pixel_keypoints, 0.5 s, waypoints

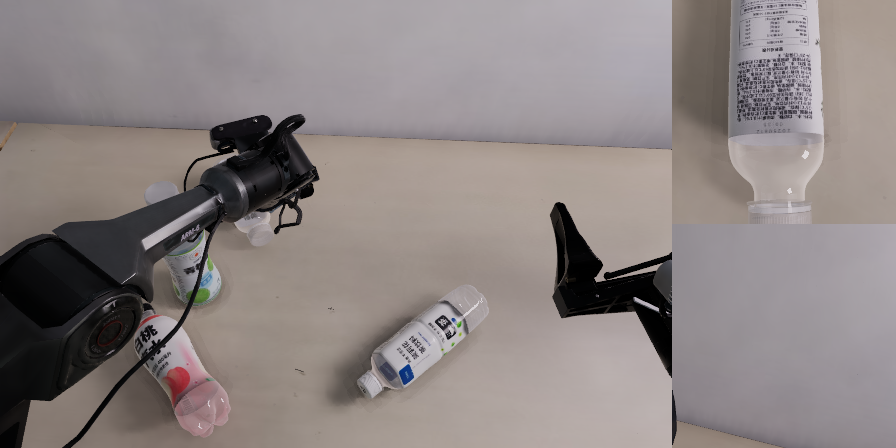R 242 -14 421, -15 -83 54, 98 -20 -3, 98. L -123 -42 760, -28 11 95, 91 -28 30, 99. Camera 677, 0 -62 -79

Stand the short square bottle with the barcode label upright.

R864685499723500507863462502 L431439502457446502382477503
